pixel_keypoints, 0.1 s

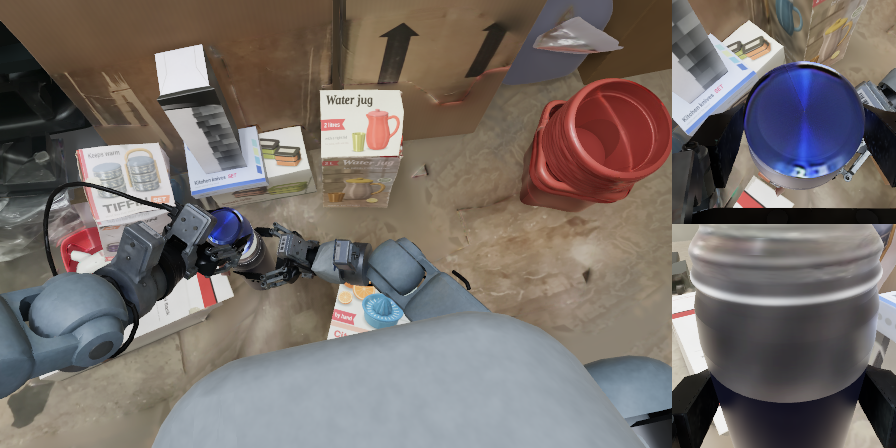R -176 53 1008, -95 -7 31, 16 -95 27, 74. L -163 2 838, 39 -34 86, 83 54 -16, 67. Camera 1180, 0 -28 -96

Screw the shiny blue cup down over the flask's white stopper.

R465551500403563506409523494 L349548508409514511385491504
